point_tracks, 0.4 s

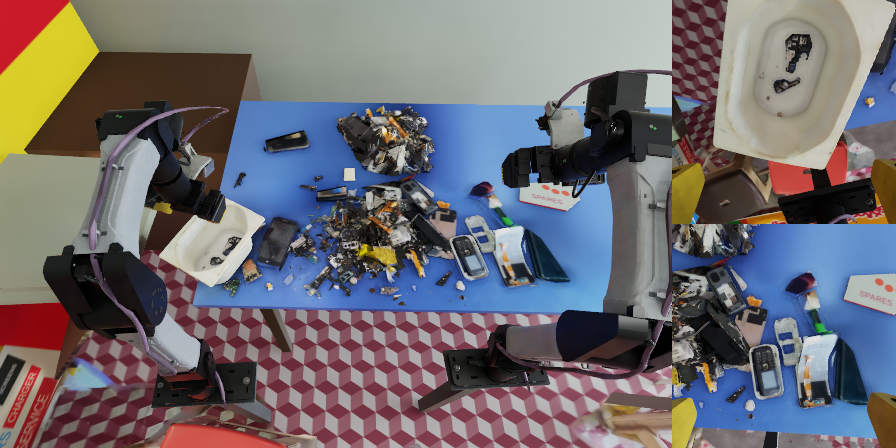R 372 -94 688, -2 4 100, 100 -7 2, 94. L -295 -23 761, 0 49 87, 97 20 -11, 93. Camera 857, 0 -53 -85
0: (582.4, 159.7, 0.568)
1: (507.4, 175.2, 0.686)
2: (568.6, 171.2, 0.689)
10: (167.9, 177.8, 0.656)
11: (217.2, 218.4, 0.754)
12: (165.5, 207.5, 0.767)

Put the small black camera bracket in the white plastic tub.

done
